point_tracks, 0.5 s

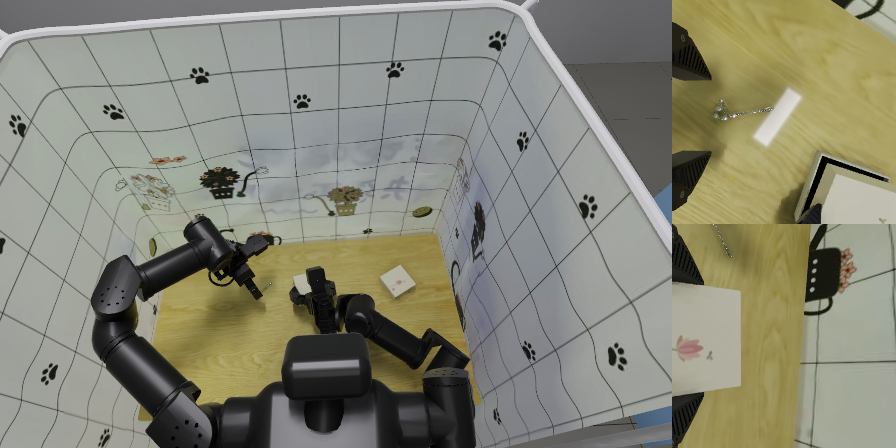R -90 205 1337, -30 -17 94, 94 -20 26, 89. L -272 207 1315, 8 49 87, 61 66 -43, 64. Camera 1285, 0 -55 -84
0: (318.2, 298.6, 1.225)
1: (292.9, 290.1, 1.323)
2: (324.5, 282.1, 1.352)
10: (241.9, 273.2, 1.211)
11: (259.2, 297.1, 1.297)
12: (245.6, 278.2, 1.333)

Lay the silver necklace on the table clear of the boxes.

0: (318.2, 299.8, 1.233)
1: (294.1, 290.4, 1.331)
2: (322.6, 283.3, 1.358)
10: (241.9, 273.2, 1.211)
11: (259.3, 297.2, 1.296)
12: (245.6, 278.2, 1.333)
